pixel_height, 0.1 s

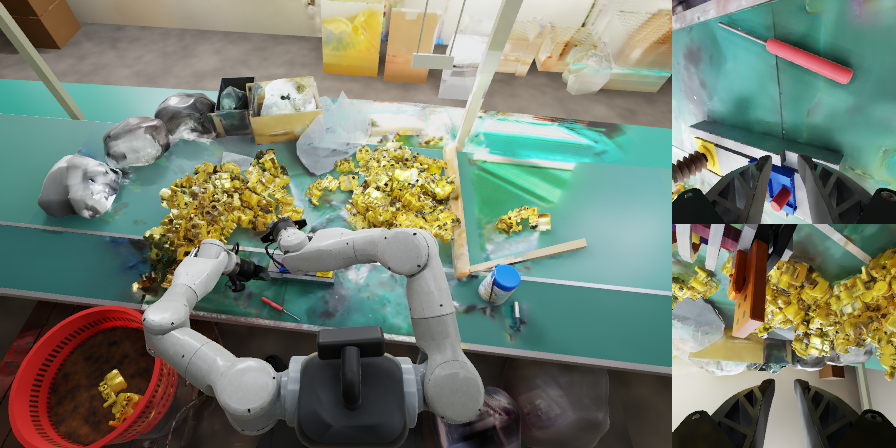R -196 980 657, -35 53 77, -90 2 -43, 18. L -261 1224 562, 55 83 8, -83 54 16, 20. Camera 1310, -1 84 54, 100 1 0

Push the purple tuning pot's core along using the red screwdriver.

R277219329500500500499 L266279088513534505499
